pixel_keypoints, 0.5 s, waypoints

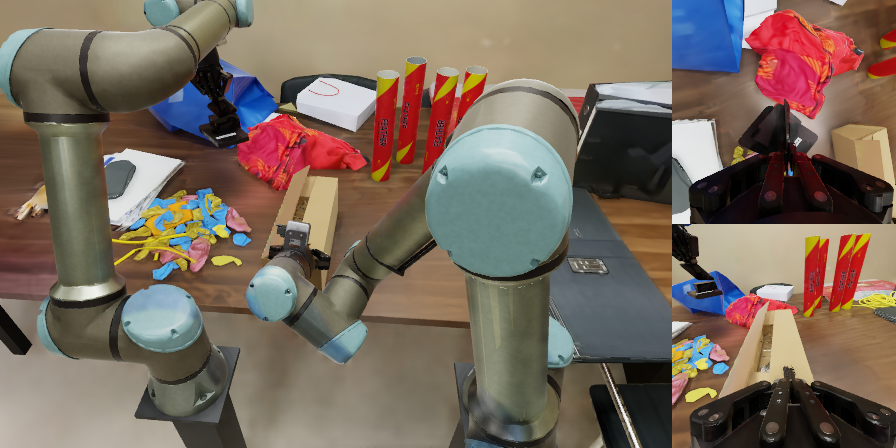R -66 55 958, 10 -17 98, 98 17 -7, 0. L -319 -326 1209, 15 79 60, 92 12 -37, 8. Camera 822, 0 -75 -66

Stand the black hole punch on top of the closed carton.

R459559500466537500473539500 L378254483395321486389320483
